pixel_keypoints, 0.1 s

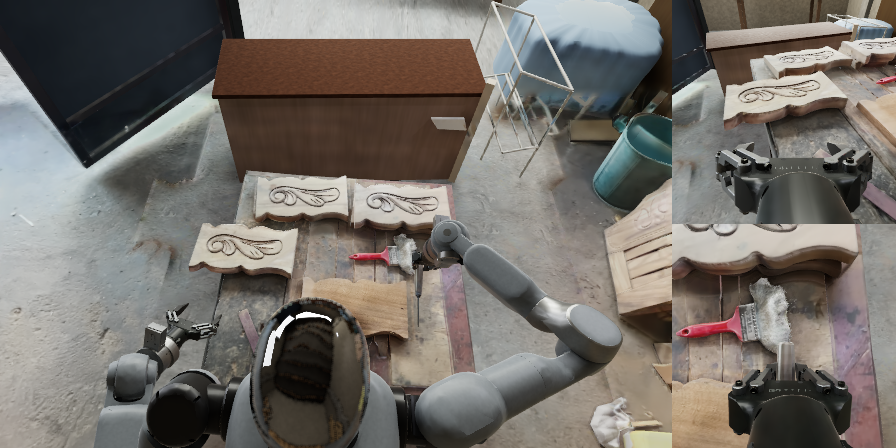R 260 139 1300, -7 35 93, 99 15 1, 26. L -370 240 1169, 24 -33 91, 95 28 -15, 102. Camera 1235, 3 -55 -83

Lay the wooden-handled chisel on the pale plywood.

R607564509592579508601580508
